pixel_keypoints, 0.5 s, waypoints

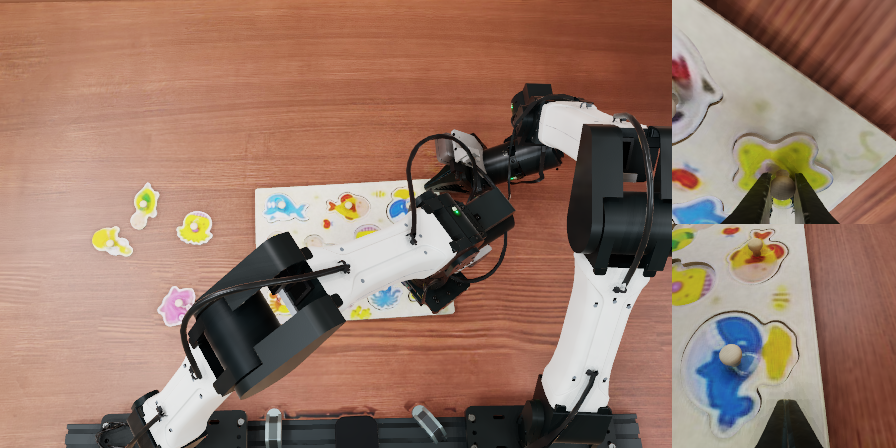R 155 -61 929, -82 26 51, -4 -91 40, 0. L 129 94 868, 5 37 93, 60 73 -32, 10. Camera 880, -1 -33 -94

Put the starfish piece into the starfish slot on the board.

R668422514600471519599454520 L592561505587605505577591501
